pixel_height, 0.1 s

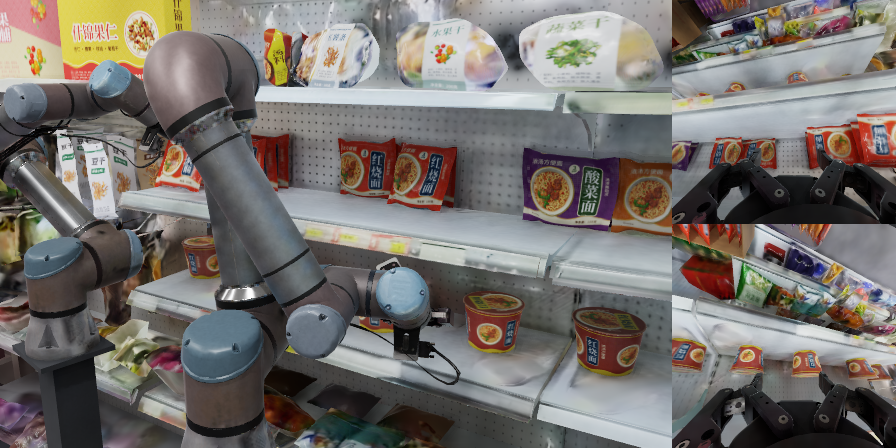R 154 476 1120, 18 50 85, -98 0 21, 88. L -297 184 1468, 57 55 61, -73 0 68, 88. Camera 632, 0 24 97, 100 0 0

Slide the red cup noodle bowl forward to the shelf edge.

R404314154498491501500
